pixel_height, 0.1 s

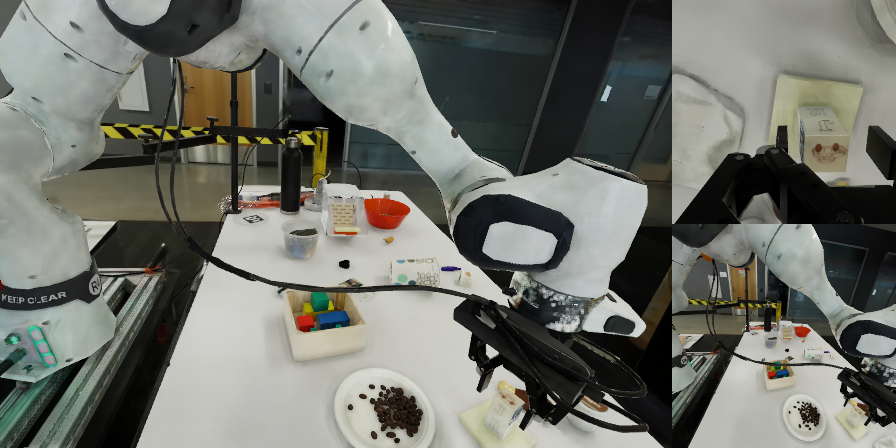R 276 401 323, -1 100 0, -57 -1 82, 62. Camera 463, 4 40 91, 100 -9 0

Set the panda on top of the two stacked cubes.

R502370115500504500500
